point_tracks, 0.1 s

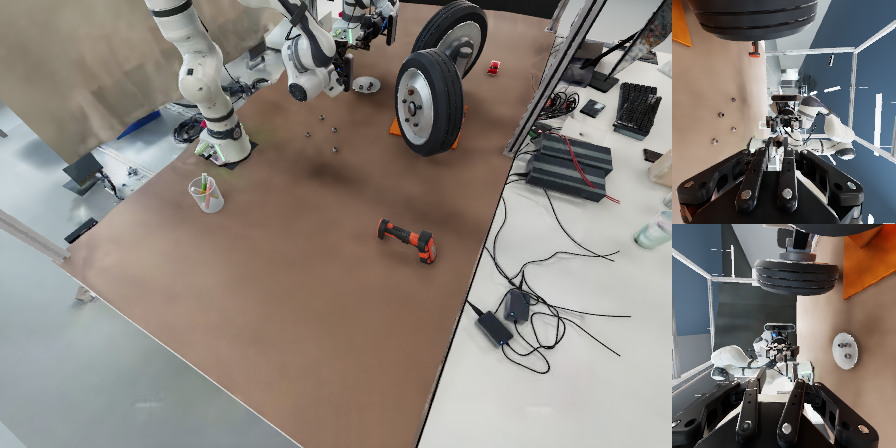R 50 -662 1165, 50 -68 54, 0 62 78, 46. L 93 -729 1213, -47 74 -48, -3 -56 -83, 21. Camera 863, -2 -56 -83
0: (333.2, 64.4, 1.100)
1: (349.2, 42.9, 1.140)
2: (348.6, 61.1, 1.191)
10: (371.6, 29.3, 1.271)
11: (359.3, 36.8, 1.196)
12: (359.0, 47.5, 1.230)

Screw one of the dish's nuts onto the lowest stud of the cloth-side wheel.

0: (338.5, 63.5, 1.125)
1: (353.4, 40.2, 1.157)
2: (352.9, 57.8, 1.211)
10: (371.9, 30.1, 1.272)
11: (359.5, 40.1, 1.206)
12: (359.3, 45.4, 1.222)
